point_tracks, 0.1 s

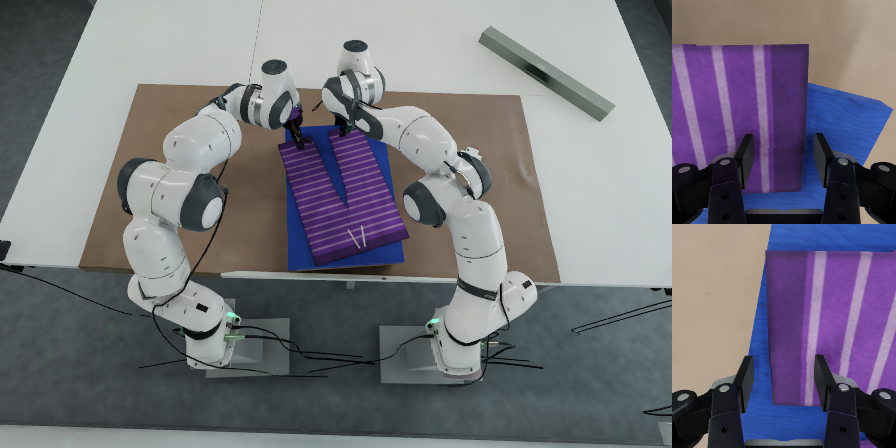R 15 -343 1320, -11 43 90, 31 87 -38, 50. L -134 -293 1296, 9 37 92, -32 -87 38, 50. Camera 1182, 1 -40 -92
0: (344.3, 104.5, 1.212)
1: (337.1, 121.2, 1.333)
2: (343.1, 136.2, 1.306)
10: (291.5, 119.5, 1.185)
11: (295.5, 133.4, 1.309)
12: (301.0, 148.9, 1.282)

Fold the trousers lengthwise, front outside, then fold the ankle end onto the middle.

0: (344.3, 104.3, 1.211)
1: (338.7, 125.3, 1.325)
2: (341.4, 131.7, 1.313)
10: (292.3, 118.2, 1.184)
11: (297.8, 136.5, 1.301)
12: (300.1, 143.2, 1.289)
